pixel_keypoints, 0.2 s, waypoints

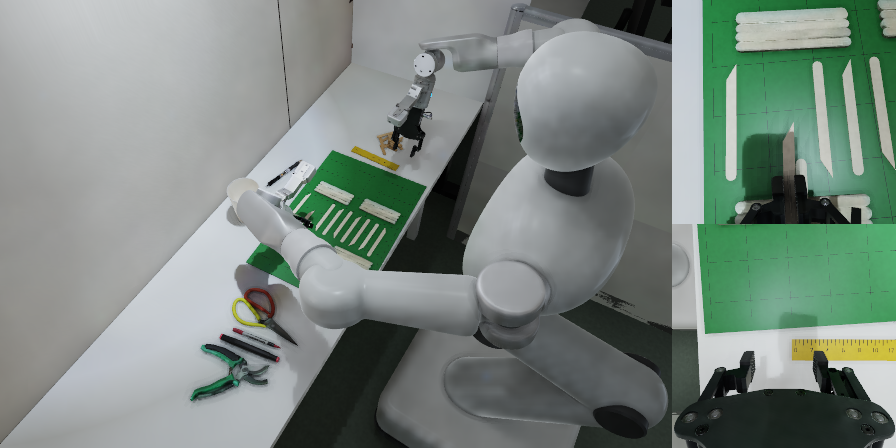R 201 -223 1477, -18 80 57, -84 -43 32, 49. L -93 -9 1378, 28 9 96, 87 39 -29, 8. Camera 1131, 0 -60 -80

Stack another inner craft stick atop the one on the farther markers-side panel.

R579330500580394499557379501 L447504490466512492461507490
